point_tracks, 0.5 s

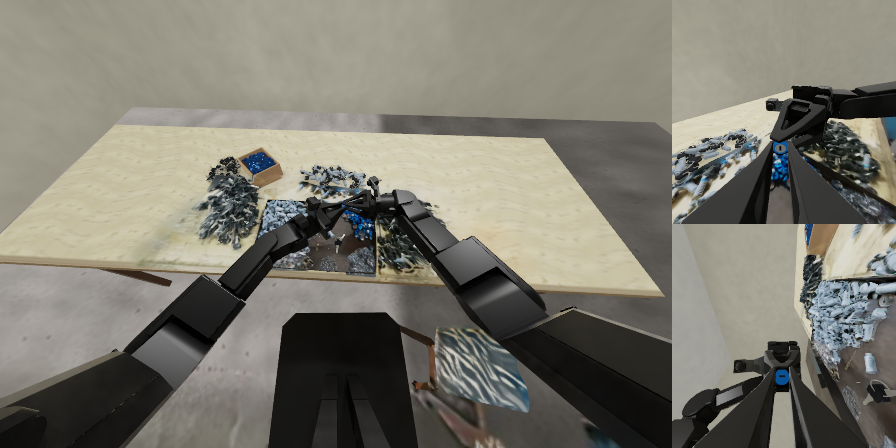R 32 -59 565, -100 1 0, 1 51 86, 15. L 16 -49 559, 81 -50 29, 58 70 -41, 15. Base. Camera 614, 0 -50 -87
0: (386.8, 204.1, 0.564)
1: (347.0, 201.0, 0.550)
2: (346.6, 207.9, 0.580)
10: (306.6, 228.3, 0.524)
11: (344.8, 211.7, 0.551)
12: (337.8, 203.7, 0.566)
base: (0.000, 0.000, 0.000)

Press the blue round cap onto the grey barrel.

0: (386.8, 204.0, 0.564)
1: (347.0, 201.4, 0.551)
2: (346.6, 207.6, 0.578)
10: (306.6, 228.4, 0.524)
11: (343.3, 209.9, 0.555)
12: (339.3, 205.5, 0.563)
